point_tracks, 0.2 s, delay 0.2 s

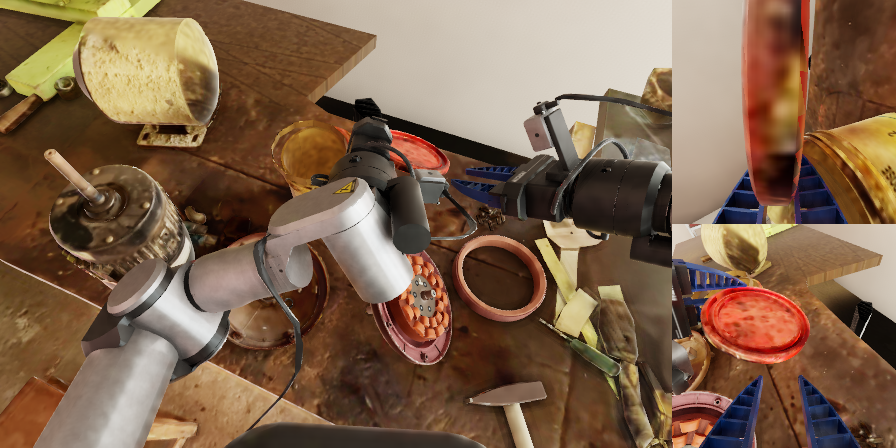R 203 -68 597, -65 -22 73, 72 -47 51, 35. L 48 -134 619, 9 -53 84, -20 82 54, 18. Camera 659, 0 -51 -86
0: (548.3, 192.0, 0.510)
1: (456.7, 187.4, 0.583)
2: (476.3, 172.8, 0.611)
10: (363.4, 172.1, 0.518)
11: (362.9, 151.4, 0.629)
12: (368.5, 129.4, 0.609)

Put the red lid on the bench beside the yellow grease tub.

0: (577.1, 205.8, 0.495)
1: (486.5, 205.0, 0.589)
2: (510.7, 194.9, 0.612)
10: (377.7, 181.0, 0.567)
11: (375.3, 166.8, 0.681)
12: (379.2, 156.2, 0.673)
